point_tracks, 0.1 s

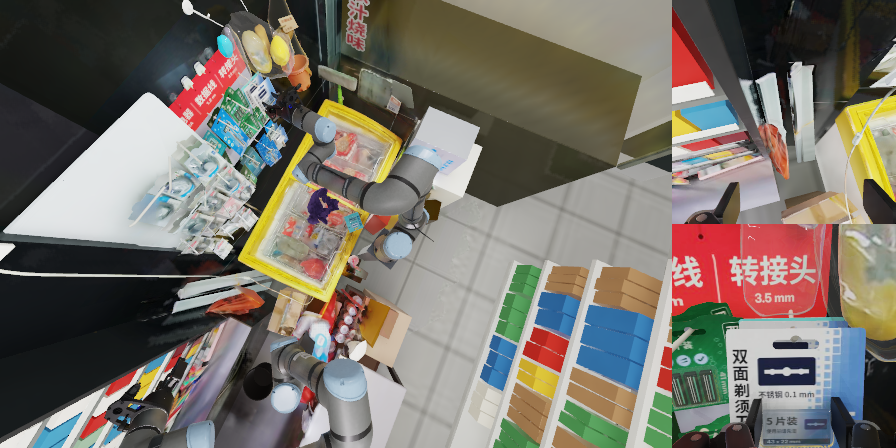R -268 -497 881, -77 -55 33, 61 -78 14, 52. L -531 474 715, -34 -15 93, 63 -77 10, 87. Camera 1378, 0 -17 -99
0: (290.0, 111.2, 0.842)
1: (263.0, 106.1, 0.876)
2: (274.8, 93.5, 0.886)
10: (157.7, 403.4, 0.604)
11: (184.2, 356.0, 0.721)
12: (161.0, 383.8, 0.710)

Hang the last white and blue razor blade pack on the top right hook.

0: (289.3, 110.4, 0.841)
1: (265.6, 101.8, 0.878)
2: (270.9, 96.1, 0.882)
